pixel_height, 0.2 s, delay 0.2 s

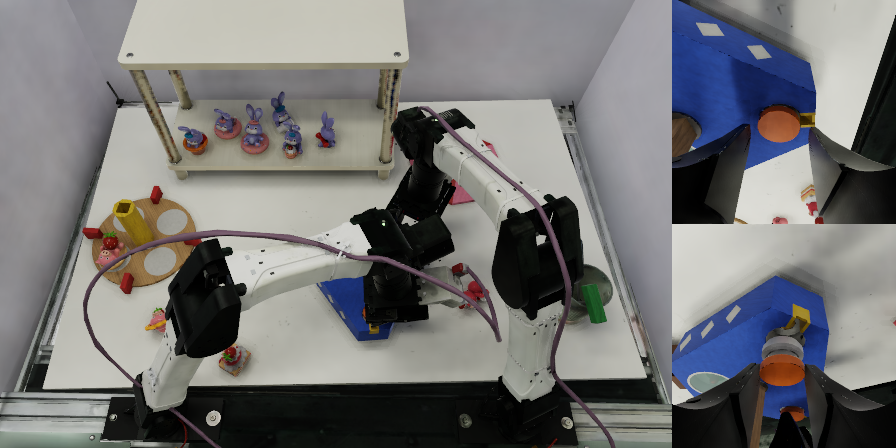R 130 829 501, -1 100 4, 87 3 -50, 35. L 69 845 351, 20 98 1, 0 1 -100, 49. Camera 942, -1 85 53, 100 1 0

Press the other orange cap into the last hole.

R408230113499500500488 L379303118502499495468
